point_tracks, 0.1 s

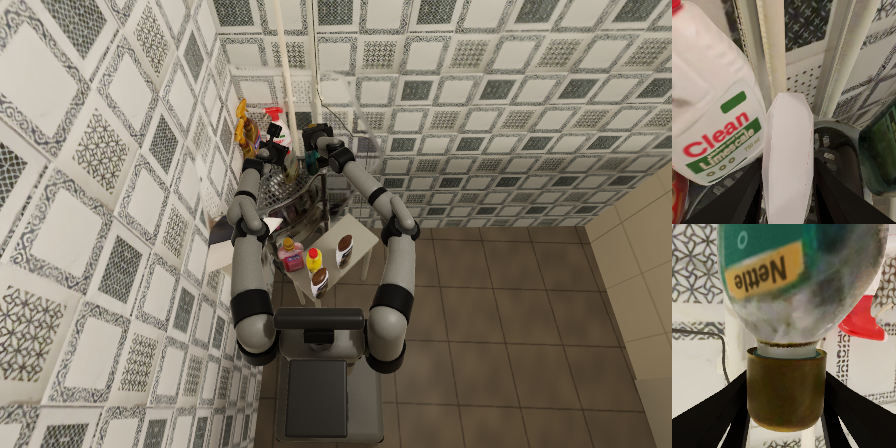R -83 -333 1208, -30 -61 73, -95 29 -14, 40. L -199 -286 1318, 37 -40 84, 90 38 -21, 30. Camera 1229, 0 -47 -88
0: (321.4, 143.5, 1.121)
1: (320.3, 125.9, 1.213)
2: (303.9, 130.3, 1.204)
10: (266.5, 156.0, 1.217)
11: (289.2, 150.6, 1.313)
12: (277.7, 146.2, 1.323)

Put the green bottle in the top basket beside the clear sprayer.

0: (316.3, 142.4, 1.125)
1: (309.3, 126.6, 1.214)
2: (303.9, 128.1, 1.211)
10: (266.5, 156.0, 1.217)
11: (285.7, 149.3, 1.316)
12: (281.1, 147.6, 1.320)
